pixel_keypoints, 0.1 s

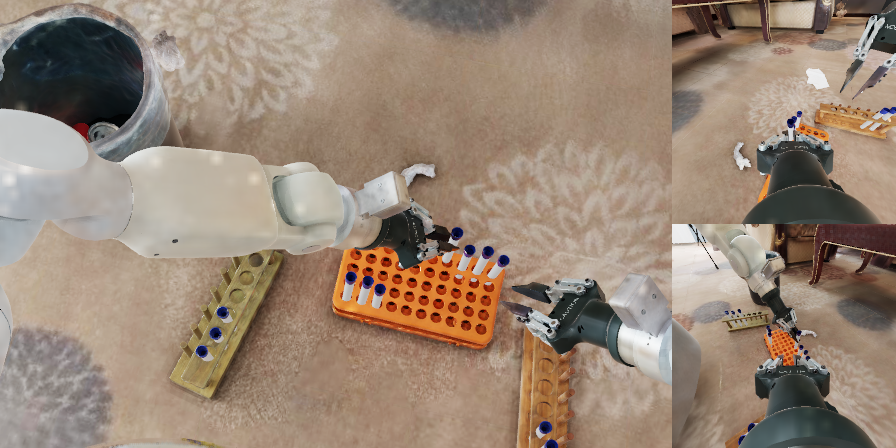R 221 92 1045, -53 -14 84, 64 -72 28, 24. L 163 28 1162, 69 16 71, 16 92 -37, 12. Camera 1212, 0 -38 -92

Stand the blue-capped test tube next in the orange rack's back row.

R754653504669638502691595503 L565508502620538504617519500
